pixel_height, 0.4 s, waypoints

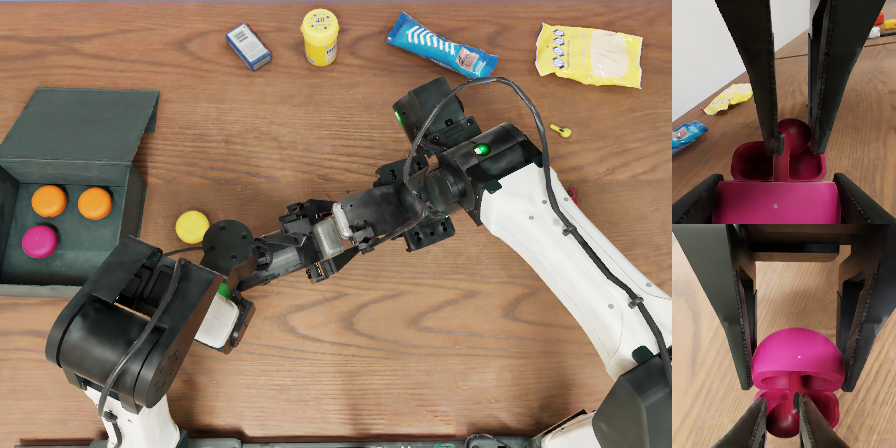R 62 743 263, -40 91 6, -36 -22 91, 15. L 39 768 268, 93 2 37, 36 23 -91, 49. Camera 906, 1 94 33, 100 -1 0

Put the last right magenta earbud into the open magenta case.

R378223156499499503495 L363223138500500500489
